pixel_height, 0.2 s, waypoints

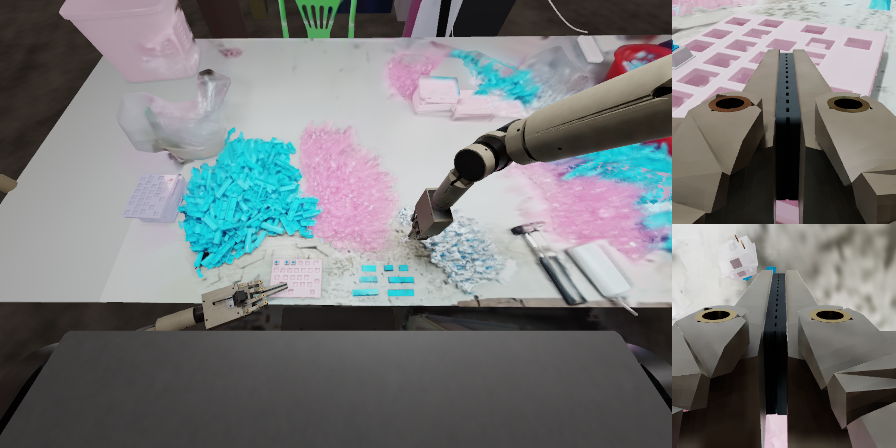R 214 600 235, 0 100 0, 5 0 -100, 0. L -146 616 97, 91 20 36, 37 0 -93, 0. Base. Head 0 66. Camera 640, -1 91 41, 100 1 0

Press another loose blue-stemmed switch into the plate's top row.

R413236036500500500500 L282287024501500501500 B500500500 E500499
